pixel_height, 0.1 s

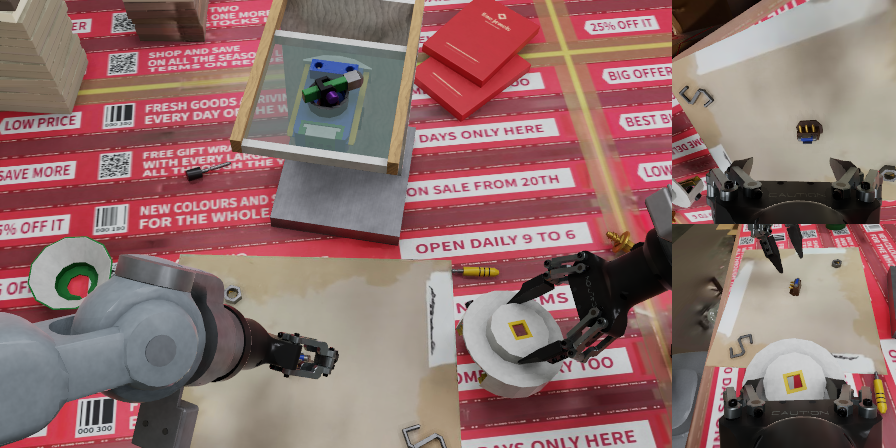R 202 757 314, -66 75 -9, -6 7 100, 68. L -38 767 299, 38 87 32, -89 25 37, 85. Camera 840, 0 86 51, 100 0 0

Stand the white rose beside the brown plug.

R493332094489518514481 L300346081501513479501
